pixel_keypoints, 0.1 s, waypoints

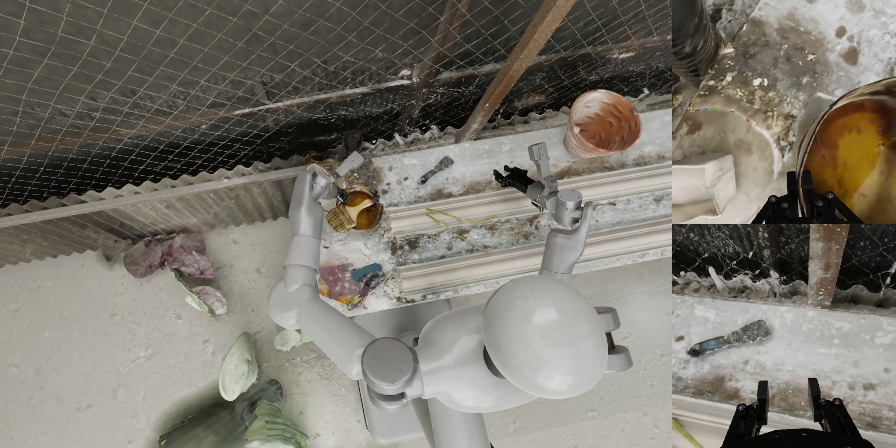R 532 -167 1255, -34 -49 80, 92 -36 17, 34. L 24 -108 1352, 33 -3 94, 71 66 -23, 5. Camera 1357, 1 -27 -96

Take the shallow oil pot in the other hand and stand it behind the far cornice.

R687441503654421504666414503 L506443475518445479514442477
